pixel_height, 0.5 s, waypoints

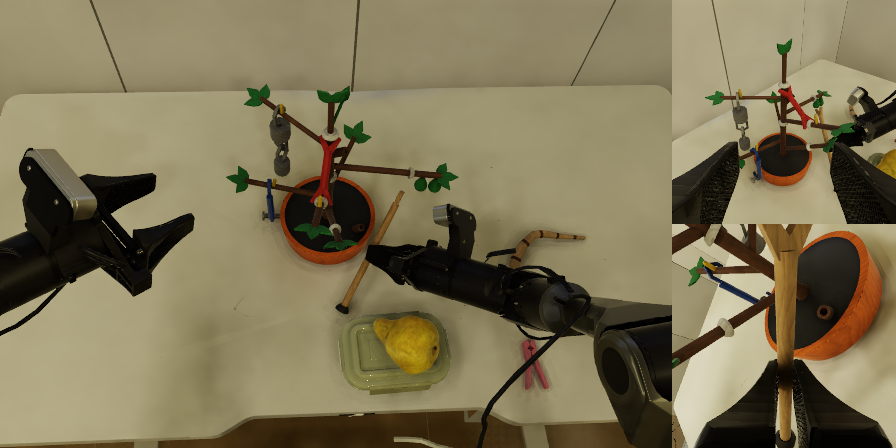R 81 772 400, -78 40 47, 58 75 32, 9. L -159 536 330, 70 31 65, 68 -1 -73, 60. Camera 855, 2 86 50, 100 -3 0

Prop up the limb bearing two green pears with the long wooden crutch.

R382234092506497495491 L163205319500500500501
